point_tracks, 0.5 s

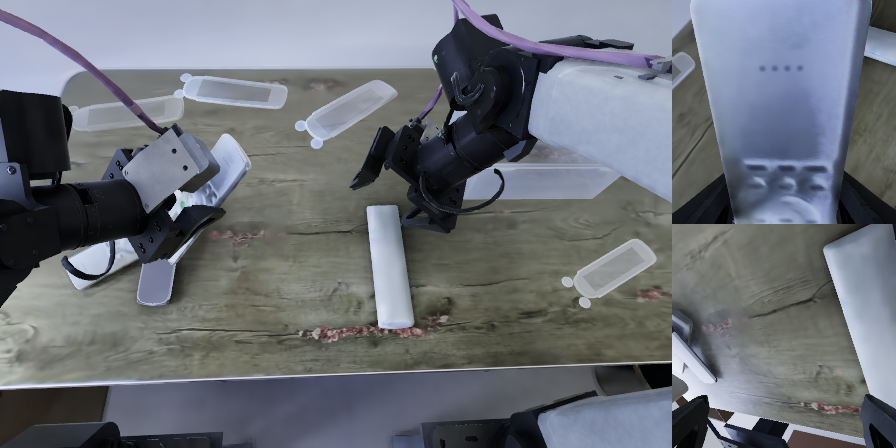R 61 -30 502, -52 35 78, 79 55 28, 80. L -158 -32 461, 51 -18 84, 58 79 -18, 50. Camera 557, 3 -47 -88
0: (453.7, 155.3, 0.408)
1: (353.1, 178.1, 0.487)
2: (411.5, 221.8, 0.516)
10: (97.7, 212.1, 0.360)
11: (217.5, 220.3, 0.454)
12: (186.9, 173.7, 0.467)

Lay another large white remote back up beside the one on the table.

0: (466.3, 127.8, 0.396)
1: (347.0, 146.2, 0.446)
2: (394.4, 214.9, 0.471)
10: (144.9, 218.3, 0.357)
11: (270.2, 202.5, 0.421)
12: (246.7, 156.2, 0.423)
